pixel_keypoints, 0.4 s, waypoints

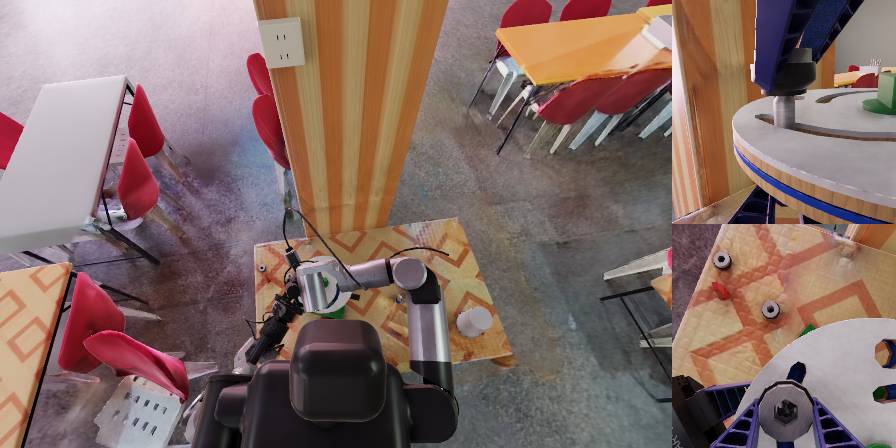R -124 193 1086, -25 4 97, 86 -44 24, 33. L -125 225 1146, 50 -83 22, 86 45 -25, 16. Camera 1314, -2 -48 -88

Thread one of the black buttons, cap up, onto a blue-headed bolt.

R471588505463582508468579501 L450631500469590501465586498
